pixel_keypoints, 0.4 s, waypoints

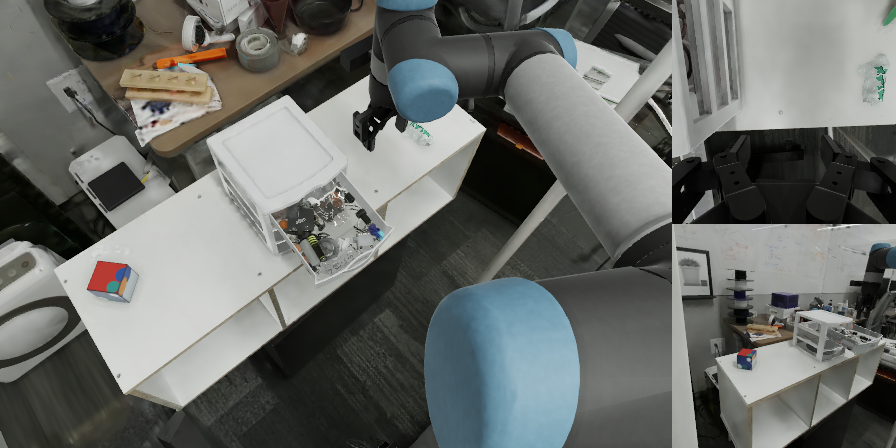R 88 -161 831, 0 46 89, 81 -52 28, 64. Camera 844, 0 -46 -89

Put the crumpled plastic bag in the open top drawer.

R597285702573358682601333675
